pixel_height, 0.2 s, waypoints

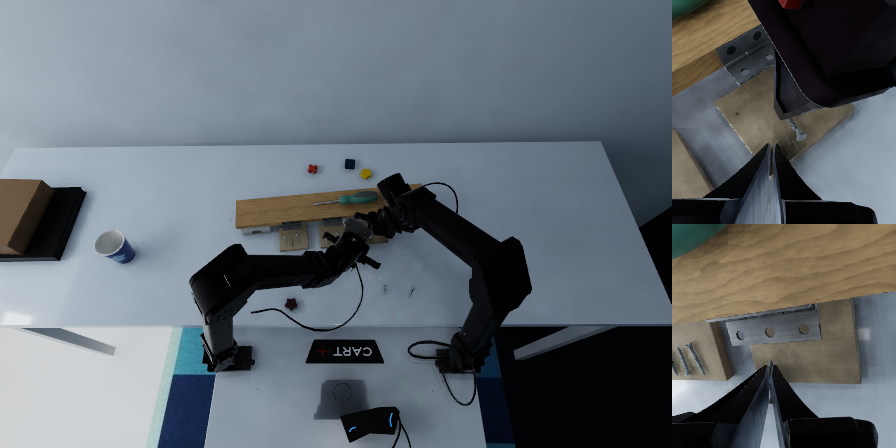R 88 888 469, -38 91 17, 92 40 -6, 3. L 62 912 453, 44 59 68, 83 2 -56, 3. Camera 933, -1 87 49, 100 1 0

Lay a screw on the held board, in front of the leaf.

R371232038500500500498 L362241021500500500499
